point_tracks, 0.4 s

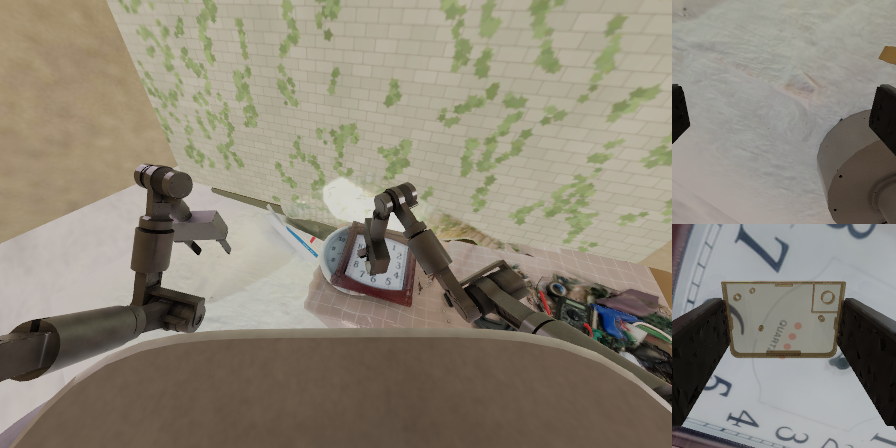R 129 153 837, 2 65 76, -11 -75 65, 52. L -412 87 766, 3 62 79, 100 -3 -2, 94. Base. Camera 815, -2 -65 -76
0: (375.0, 246.8, 0.746)
1: (373.4, 274.6, 0.813)
2: (369.3, 257.4, 0.860)
10: (194.7, 228.4, 0.671)
11: (230.0, 249.6, 0.765)
12: (196.4, 250.5, 0.767)
base: (0.000, 0.000, 0.000)

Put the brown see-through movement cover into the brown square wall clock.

0: (374.1, 249.2, 0.759)
1: (371.6, 272.0, 0.838)
2: (369.6, 263.3, 0.862)
10: (194.6, 228.5, 0.671)
11: (230.0, 249.6, 0.765)
12: (196.3, 250.6, 0.766)
